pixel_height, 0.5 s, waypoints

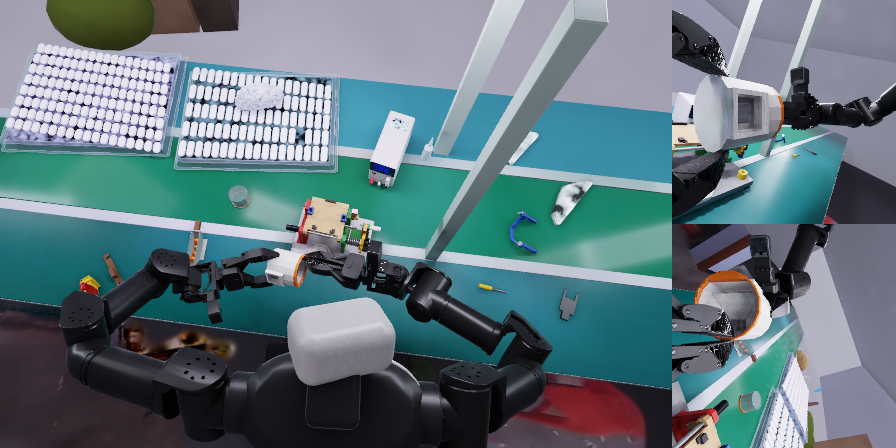R -87 1158 311, -95 15 29, 32 34 89, 3. L -147 1153 295, 98 4 21, 4 93 -36, 87. Camera 1389, 0 94 34, 100 0 0

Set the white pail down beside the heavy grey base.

R305259231500500500497 L283264236500500500505
